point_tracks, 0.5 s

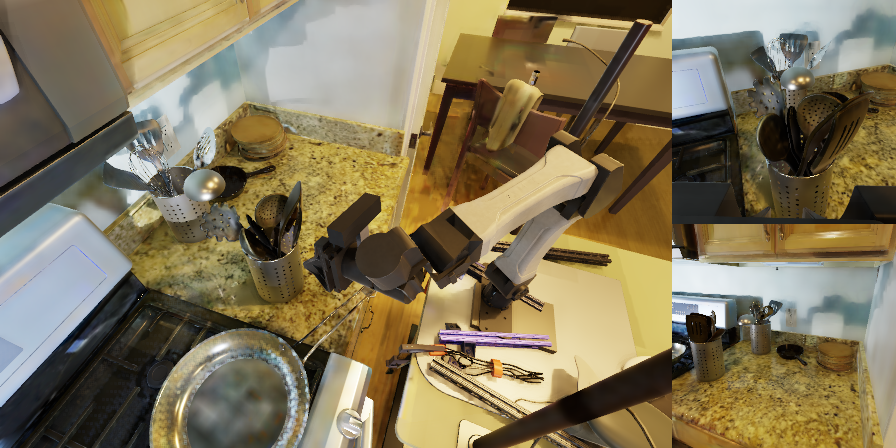R -38 67 567, -78 -26 56, 60 -55 58, 27. Camera 704, 0 -67 -75
0: (371.6, 286.8, 0.500)
1: (305.6, 270.1, 0.554)
2: (322.7, 253.6, 0.581)

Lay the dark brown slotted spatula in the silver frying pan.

0: (349.3, 287.4, 0.487)
1: (299.8, 249.0, 0.559)
2: (323.6, 241.4, 0.581)
